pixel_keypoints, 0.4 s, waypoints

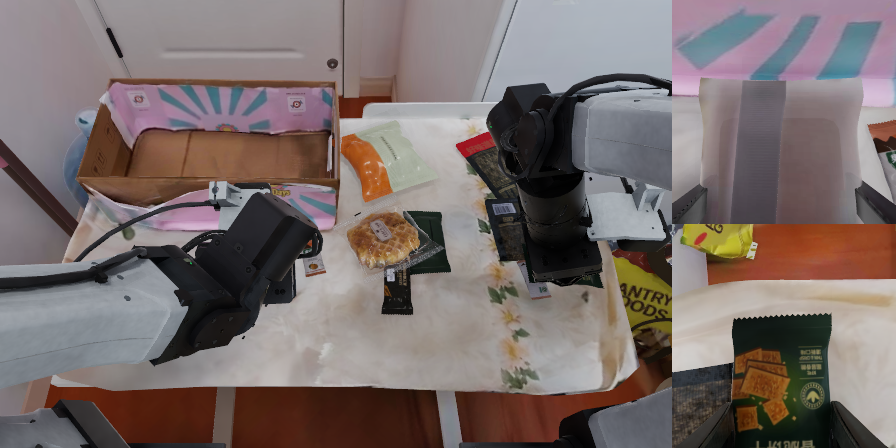R 272 44 577, 42 48 77, -2 86 -52, 46. L -103 44 603, -4 -14 99, 100 -3 4, 61. Camera 570, 0 -52 -86

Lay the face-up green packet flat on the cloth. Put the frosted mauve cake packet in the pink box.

R725470466725516470737586471 L400592432449548445385553445
